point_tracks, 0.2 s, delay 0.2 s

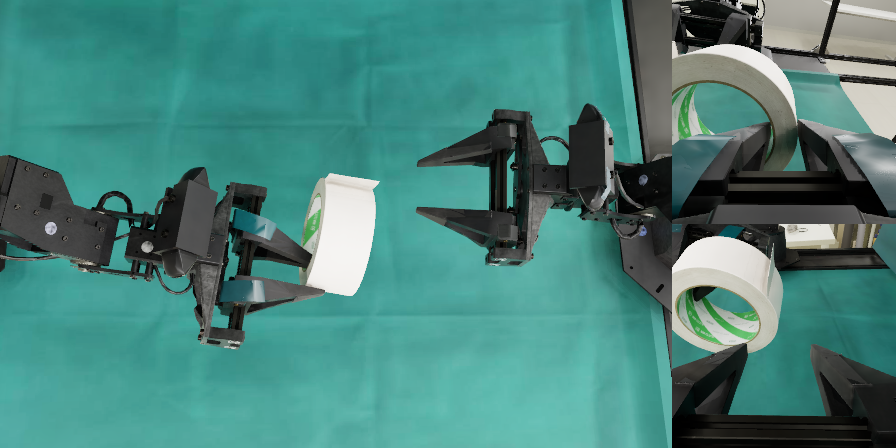R 94 -38 642, -100 -5 6, 6 -97 22, 44. L -21 53 620, 96 18 21, -10 93 -36, 20. Camera 780, 3 -21 -98
0: (549.8, 191.3, 0.635)
1: (428.0, 217.0, 0.635)
2: (429.7, 155.7, 0.649)
10: (189.9, 256.8, 0.595)
11: (311.6, 298.1, 0.613)
12: (316.3, 258.8, 0.627)

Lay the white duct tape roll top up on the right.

0: (531.9, 182.9, 0.639)
1: (410.9, 205.3, 0.635)
2: (414.3, 143.3, 0.649)
10: (189.3, 245.6, 0.608)
11: (312.5, 271.2, 0.616)
12: (314.8, 251.2, 0.622)
